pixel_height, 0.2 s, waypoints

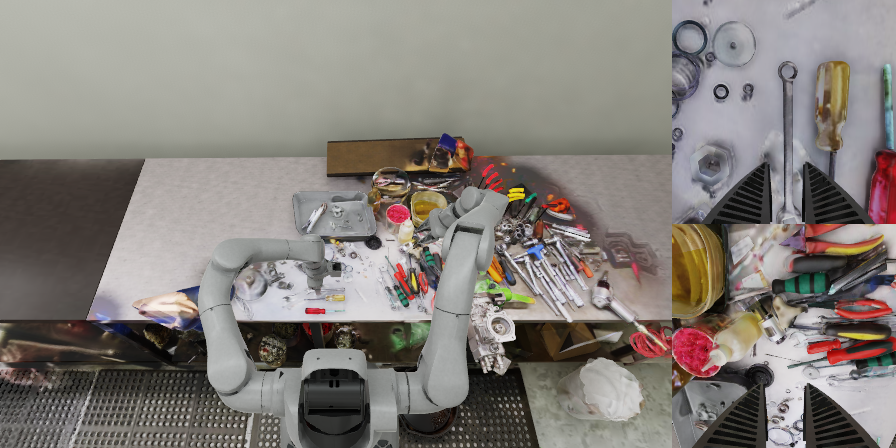R 298 1212 709, -34 92 17, 4 19 -98, 36. L -91 1413 584, 1 100 1, 4 1 -100, 30. Camera 1429, -1 84 53, 100 2 0

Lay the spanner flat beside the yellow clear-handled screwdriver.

R420236217500500500501 L319289017499500500470
